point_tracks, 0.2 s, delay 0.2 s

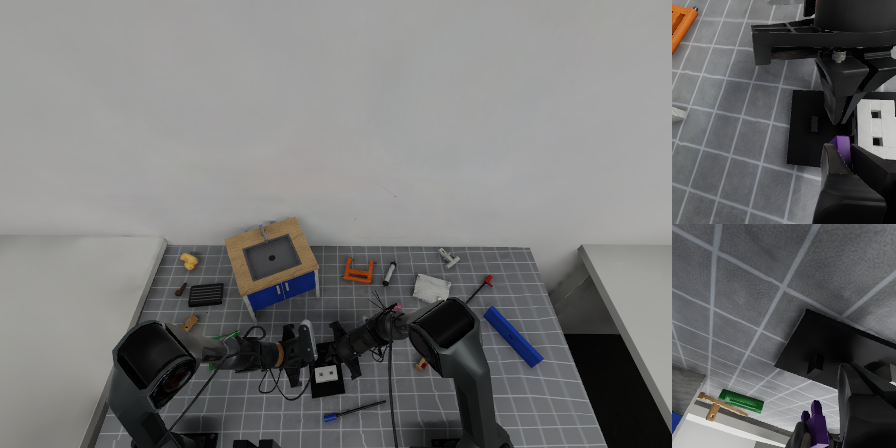R -17 353 929, -58 53 62, 39 84 -37, 0. L -66 335 895, 52 32 79, 17 87 -47, 10. Camera 965, 0 -63 -78
0: (357.4, 343.1, 0.855)
1: (328.0, 354.2, 0.933)
2: (330.9, 361.6, 0.925)
10: (279.5, 354.2, 0.801)
11: (311.0, 361.7, 0.888)
12: (309.4, 349.6, 0.902)

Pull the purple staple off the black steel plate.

0: (357.2, 343.9, 0.858)
1: (328.8, 355.1, 0.937)
2: (331.7, 362.5, 0.930)
10: (268.2, 346.3, 0.792)
11: (290.6, 349.7, 0.897)
12: (289.6, 341.6, 0.904)
